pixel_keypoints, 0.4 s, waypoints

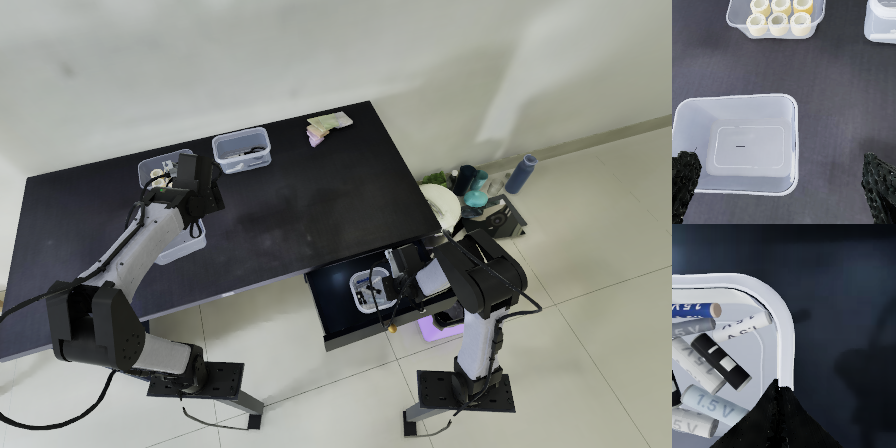R 163 181 1047, -21 18 96, 95 -20 24, 2. L -361 -52 877, -43 -8 90, 87 -31 38, 93. Camera 900, -1 -53 -85

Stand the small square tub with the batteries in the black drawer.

R572598508550604504563598509 L357471500378458501328480498
